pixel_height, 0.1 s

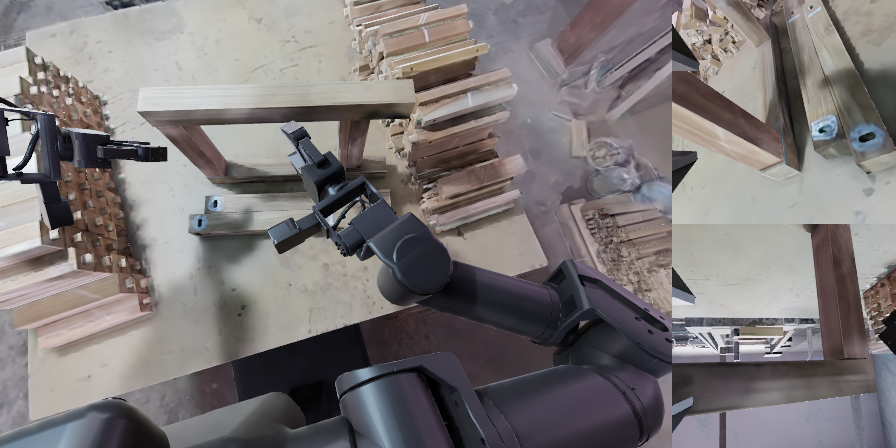R -73 464 270, -58 16 80, -3 -98 17, 66. L -341 502 272, 59 73 34, -79 46 40, 60. Camera 725, 1 97 25, 100 -1 0

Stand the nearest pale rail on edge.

R291148253489500501499 L158159208489484498501
